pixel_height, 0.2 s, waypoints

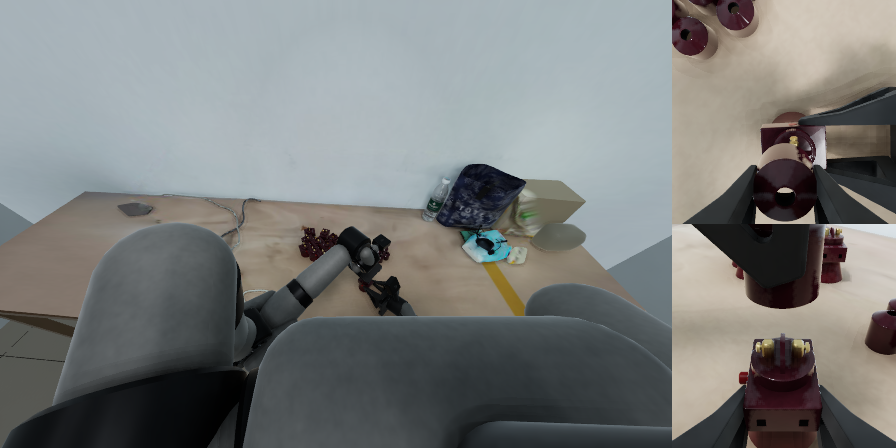R 120 667 334, -70 18 69, 70 0 71, 33. L 102 594 348, 25 94 24, 67 1 -74, 28. Base. Camera 702, 0 72 69, 100 0 0

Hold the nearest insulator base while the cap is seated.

R369286036500500500494 L366271109500500500494 B500500500
